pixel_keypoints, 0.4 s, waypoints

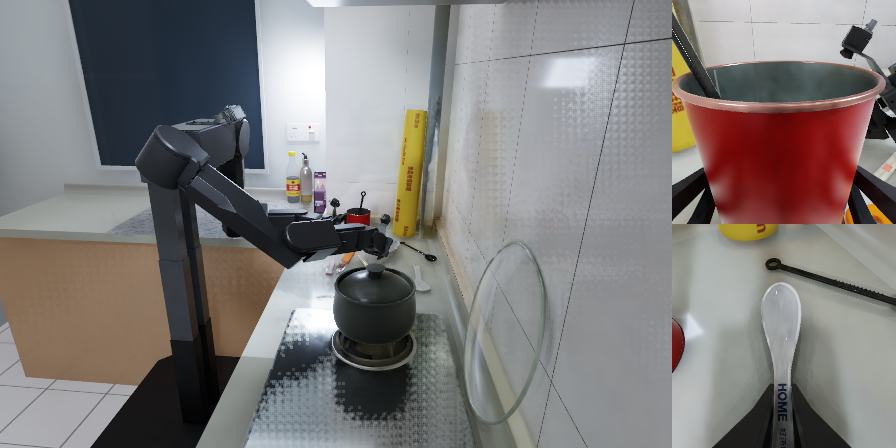R 171 99 1446, 44 38 81, 81 22 -54, 12. L 78 17 1543, 93 12 -34, -36 32 -87, 85. Camera 614, 0 -94 -34

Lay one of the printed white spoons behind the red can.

R536528504546545501551547505 L491501500516513503525501497
